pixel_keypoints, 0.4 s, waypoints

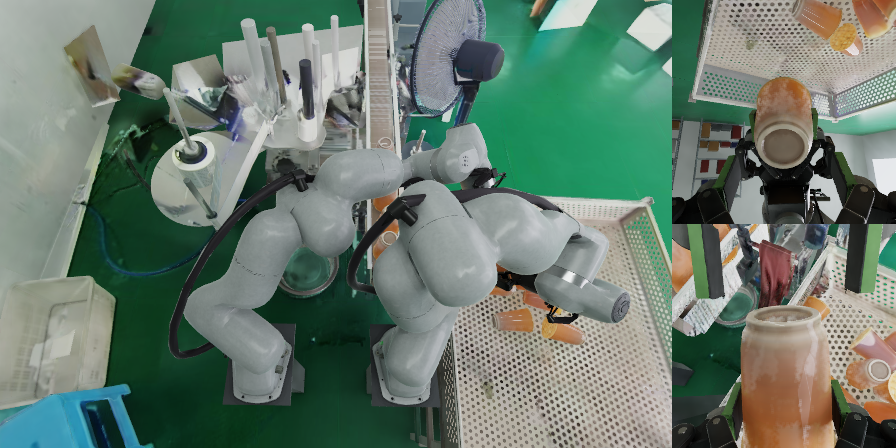R 485 124 1062, -30 -15 94, 88 -43 21, 74. L 457 48 1031, 38 89 26, 87 -43 21, 83. Camera 1178, -1 -45 -89

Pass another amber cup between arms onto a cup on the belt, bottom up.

R696579502655568505671555498 L648490520675531517645558516
